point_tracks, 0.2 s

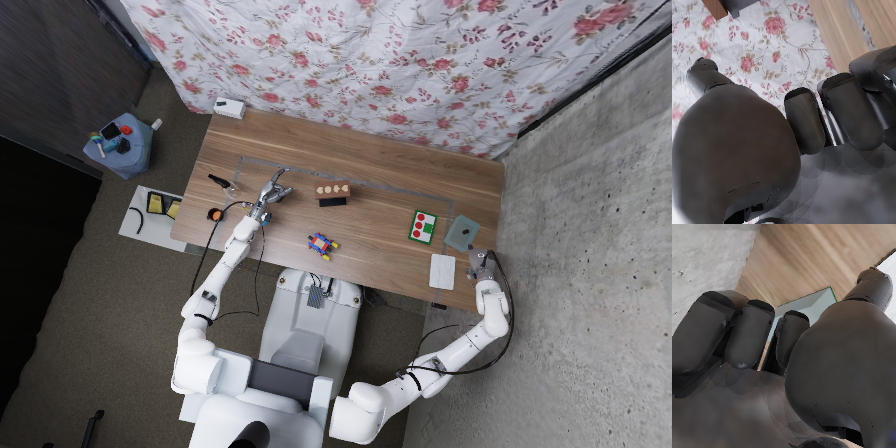R 558 151 1182, 29 24 92, -27 95 -17, 78, tips -36 -126 236, -35 -218 234, 0 -139 141, 17 -145 132, 34 -150 121. L -189 -174 1208, 98 -21 -6, -14 -81 57, 97, tips -55 117 234, -58 232 229, -8 139 139, 10 147 132, 30 150 125. Camera 1305, 0 -20 -98
0: (475.7, 256.5, 1.071)
1: (473.3, 249.1, 1.190)
2: (468.8, 272.2, 1.174)
3: (-0.036, -0.126, 0.236)
4: (-0.035, -0.218, 0.234)
5: (0.000, -0.139, 0.141)
6: (0.017, -0.145, 0.132)
7: (0.034, -0.150, 0.121)
10: (263.9, 189.0, 1.215)
11: (290.6, 172.9, 1.241)
12: (292.0, 193.1, 1.174)
13: (-0.055, 0.117, 0.234)
14: (-0.058, 0.232, 0.229)
15: (-0.008, 0.139, 0.139)
16: (0.010, 0.147, 0.132)
17: (0.030, 0.150, 0.125)

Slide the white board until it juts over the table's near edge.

0: (473.2, 262.9, 1.093)
1: (470.7, 254.8, 1.213)
2: (467.2, 278.4, 1.194)
3: (-0.036, -0.127, 0.236)
